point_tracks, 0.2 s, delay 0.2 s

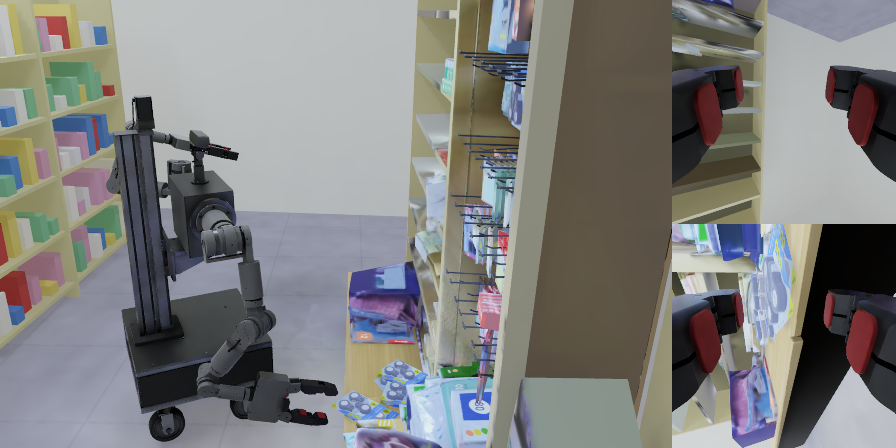R -29 664 2172, 93 21 29, -29 92 27, 106. L -501 -336 2820, 85 15 50, -43 -32 84, 106. Base. Camera 1394, 0 -94 -34
0: (297.1, 400.6, 2.137)
1: (333.2, 390.1, 2.155)
2: (323.4, 418.8, 2.189)
10: (206.7, 148.2, 2.760)
11: (227.2, 150.8, 2.873)
12: (234.7, 156.6, 2.767)
base: (0.000, 0.000, 0.000)

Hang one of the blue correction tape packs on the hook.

0: (305.7, 401.2, 2.149)
1: (341.5, 390.9, 2.167)
2: (331.5, 419.3, 2.201)
10: (206.7, 148.2, 2.761)
11: (227.2, 150.8, 2.873)
12: (234.7, 156.7, 2.767)
base: (0.000, 0.000, -0.002)
